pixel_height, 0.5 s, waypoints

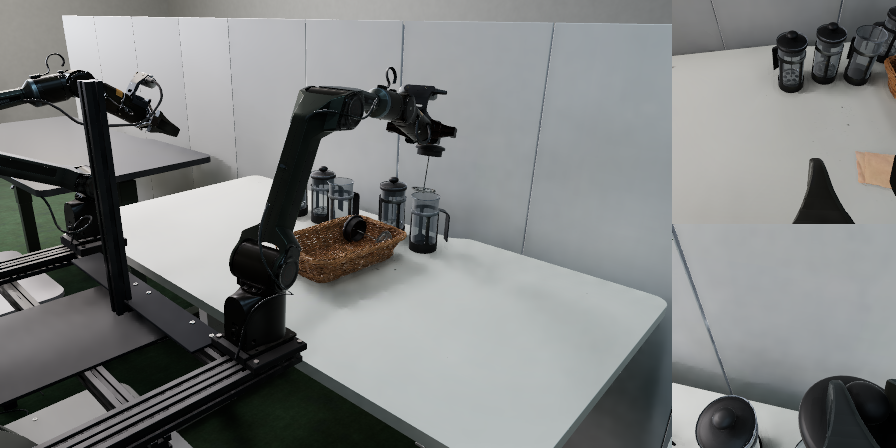R 230 271 1309, 47 44 77, 86 -1 -52, 25. L -398 257 1323, 68 53 51, 59 1 -80, 42. Camera 558, 0 35 94, 100 -1 0

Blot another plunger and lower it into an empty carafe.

R432153247497500502475 L170129302499500501500
